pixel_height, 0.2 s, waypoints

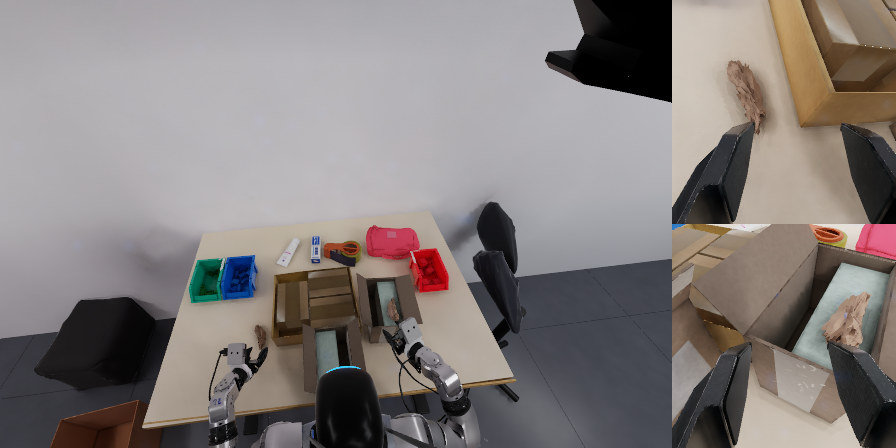R 155 850 374, -49 38 78, 85 3 52, 47. L -275 926 339, 23 48 85, 95 -28 -10, 54. Camera 1015, -2 71 70, 100 2 0

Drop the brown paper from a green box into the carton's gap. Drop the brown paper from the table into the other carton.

R393323161493518498498 L255345077484483496498
